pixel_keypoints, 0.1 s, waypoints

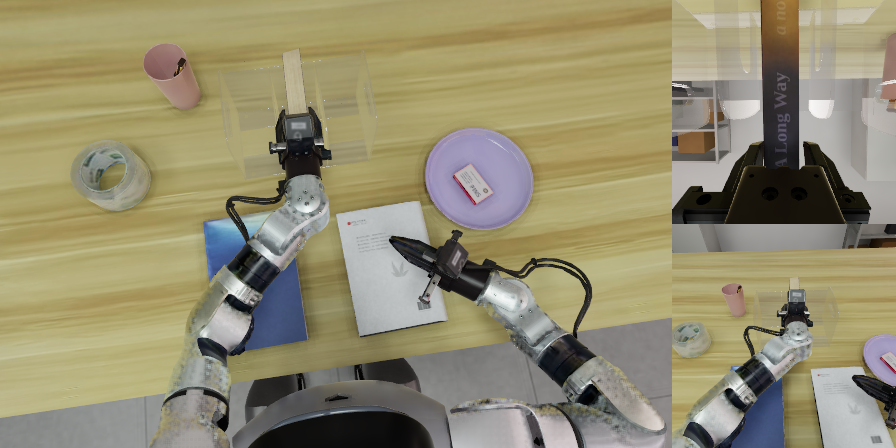R 89 27 637, -86 -46 21, -50 84 -22, 0. L -60 -168 670, -12 -87 47, -99 11 -5, 36. Camera 764, 1 -25 -97

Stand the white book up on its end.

R637587498564519500558536500 L467433499439340500484335500
